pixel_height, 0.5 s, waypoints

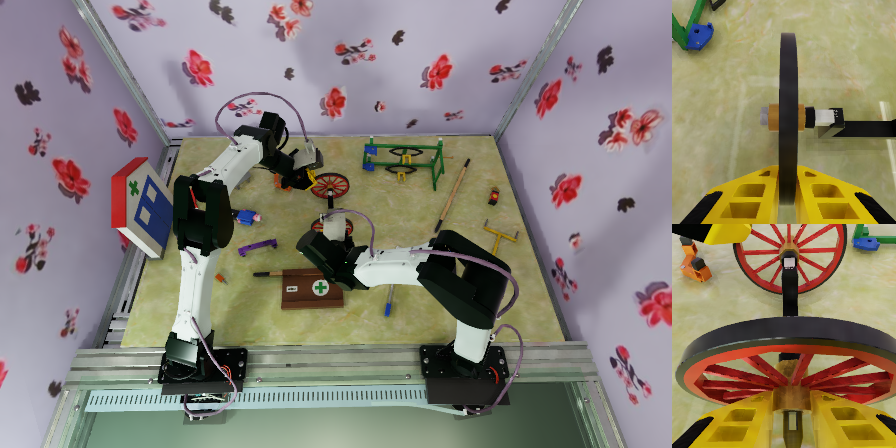R -11 772 423, -6 55 84, 100 1 6, 21. L -67 751 580, 71 71 2, 5 -2 -100, 8. Camera 847, 0 86 50, 100 0 0

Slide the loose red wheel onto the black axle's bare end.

R333236059501500502490 L314185081501501501492
